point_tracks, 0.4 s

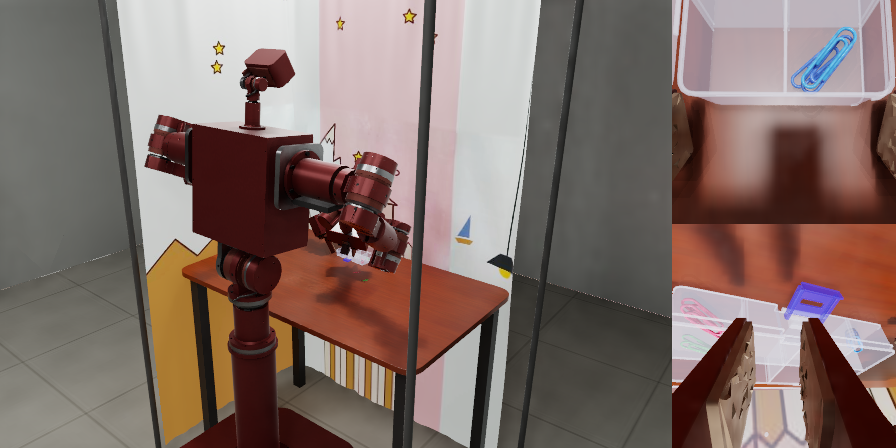R 53 99 2093, 11 57 81, -92 -24 30, 15. L 13 85 2214, 39 92 -4, -71 27 -65, 64. Camera 861, 0 -94 -34
0: (347.7, 232.9, 1.996)
1: (355.5, 253.1, 2.088)
2: (346.4, 250.7, 2.099)
10: (326.8, 217.4, 2.219)
11: (331.4, 250.2, 2.187)
12: (347.1, 243.5, 2.242)

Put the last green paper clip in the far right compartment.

0: (353.4, 237.0, 1.949)
1: (363.9, 266.1, 2.006)
2: (357.2, 262.2, 2.030)
10: (326.8, 217.4, 2.219)
11: (332.6, 249.7, 2.191)
12: (346.0, 244.0, 2.237)
